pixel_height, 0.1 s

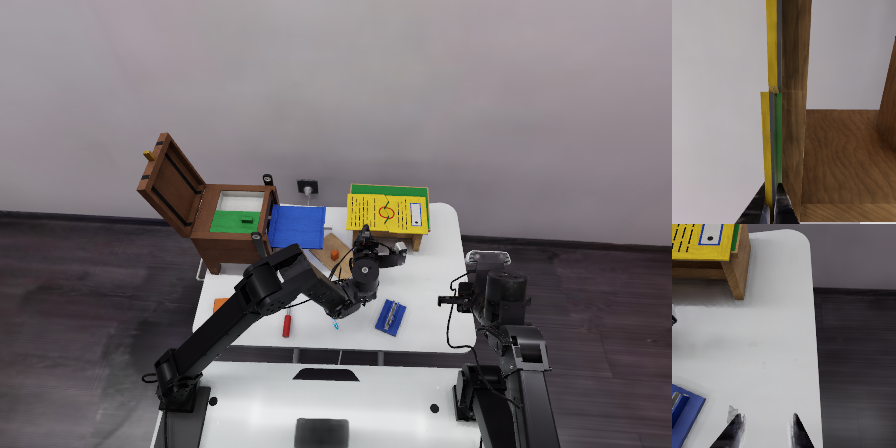R 270 779 376, 3 68 74, 100 0 -4, 22. L 59 878 591, 6 3 100, 1 100 -3, 4. Camera 1007, -2 82 57, 100 2 0

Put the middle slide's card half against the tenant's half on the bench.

R473287229500500500501 L368230130500502500496
